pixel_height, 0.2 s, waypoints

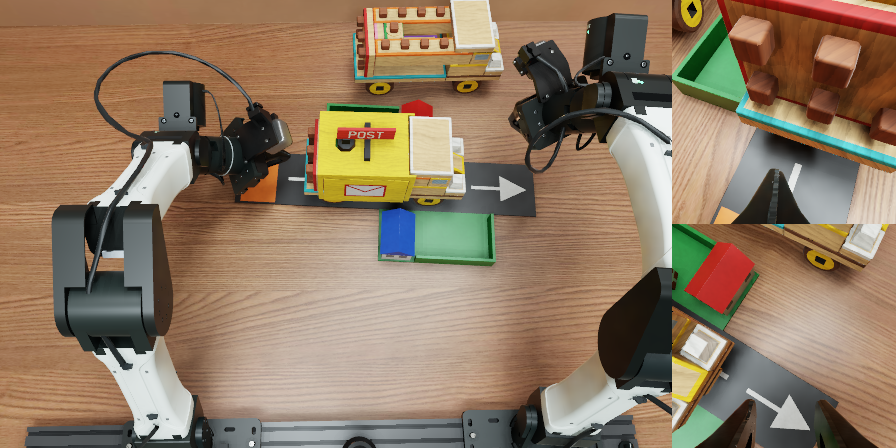R 279 721 428, -23 87 44, 88 0 47, 31. L -81 822 412, 76 59 28, 32 4 -95, 0. Camera 908, 1 94 34, 100 -1 0

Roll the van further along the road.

R524117186 L287165072496499496500
